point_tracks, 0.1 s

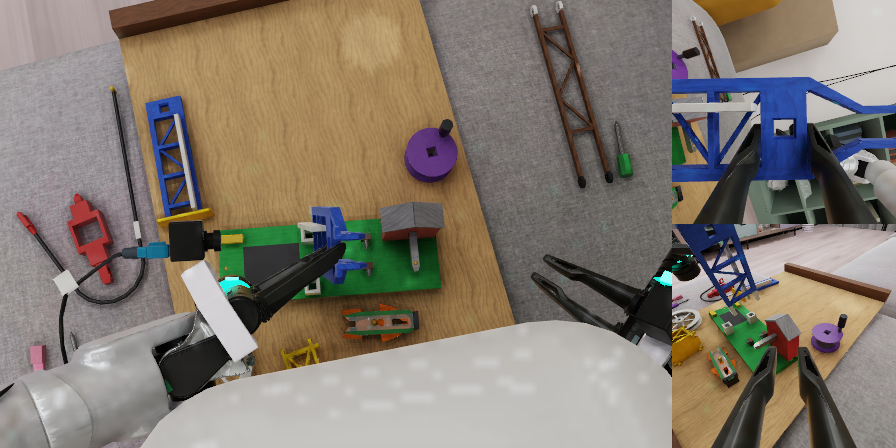R 188 44 632, -78 -51 35, 59 -79 16, 14. L -3 24 593, 83 -54 11, 15 3 -99, 28. Camera 781, 0 -20 -98
0: (679.8, 351.8, 0.590)
1: (539.4, 289.1, 0.630)
2: (560.0, 258.4, 0.635)
10: (208.1, 334.6, 0.580)
11: (336.3, 255.5, 0.569)
12: (328.0, 251.3, 0.617)

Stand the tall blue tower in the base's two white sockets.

0: (679.4, 351.7, 0.590)
1: (539.2, 289.0, 0.630)
2: (559.7, 258.6, 0.635)
10: (200.5, 331.4, 0.582)
11: (325.2, 250.5, 0.585)
12: (322.8, 250.0, 0.605)
